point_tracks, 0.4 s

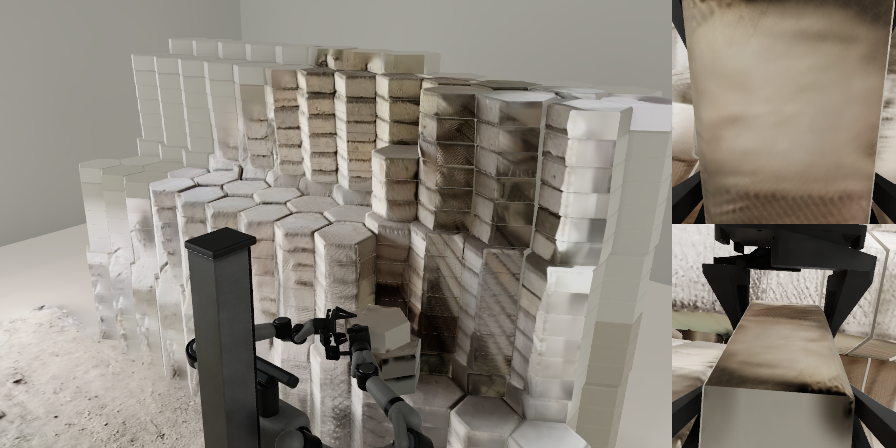R 68 366 2003, -9 -26 96, -9 -96 -26, 75. L 60 344 2076, 100 -2 -9, 4 95 30, 73. Base. Camera 1740, 0 -94 -34
0: (361.8, 353.7, 1.887)
1: (358.1, 350.0, 2.015)
2: (355.7, 323.4, 1.990)
10: (318.4, 326.3, 2.087)
11: (354.3, 338.5, 2.091)
12: (353.3, 313.5, 2.062)
base: (0.000, 0.000, 0.000)

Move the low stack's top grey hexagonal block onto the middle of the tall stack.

0: (362.2, 349.7, 1.881)
1: (357.7, 338.5, 2.003)
2: (356.7, 324.0, 1.986)
10: (318.5, 319.1, 2.077)
11: (354.2, 326.5, 2.076)
12: (354.0, 312.9, 2.058)
